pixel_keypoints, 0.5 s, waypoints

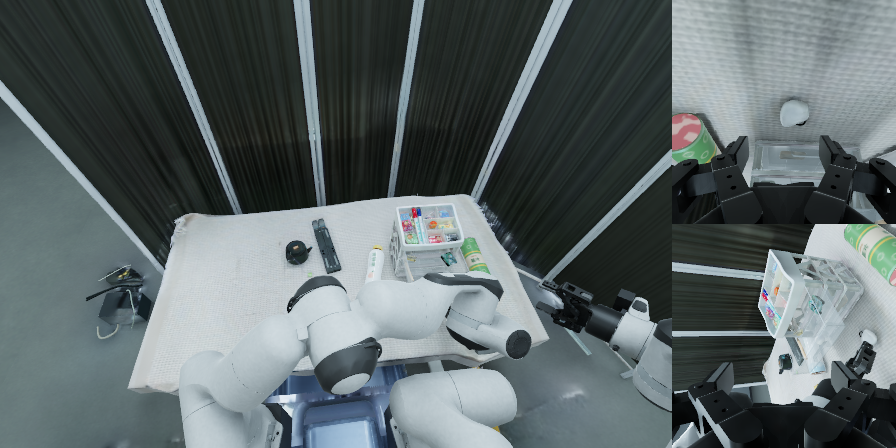R 535 185 801, -62 -33 72, 30 74 60, 85. L 406 273 1025, -3 0 100, -99 14 -3, 62. Camera 1078, -3 -63 -77

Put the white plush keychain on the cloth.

R760643500706587500702623500 L634639497606627496627621499
